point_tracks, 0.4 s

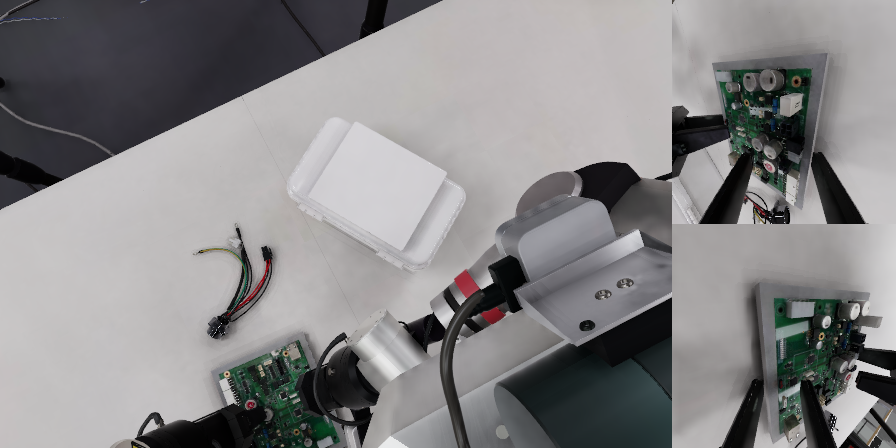R -29 260 873, -45 38 81, -80 23 -55, 37. L -149 305 850, 47 -1 88, -78 46 42, 62. Camera 933, 0 -19 -98
0: (353.3, 375.3, 0.776)
1: (332.2, 380.3, 0.889)
2: (302.7, 394.4, 0.858)
10: (184.8, 450.2, 0.744)
11: (221.7, 429.1, 0.867)
12: (259.1, 413.0, 0.832)

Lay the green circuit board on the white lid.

0: (345.8, 379.5, 0.749)
1: (322.3, 385.7, 0.859)
2: (293.4, 400.0, 0.828)
10: (191.8, 449.5, 0.720)
11: (231.2, 426.2, 0.843)
12: (267.9, 410.5, 0.807)
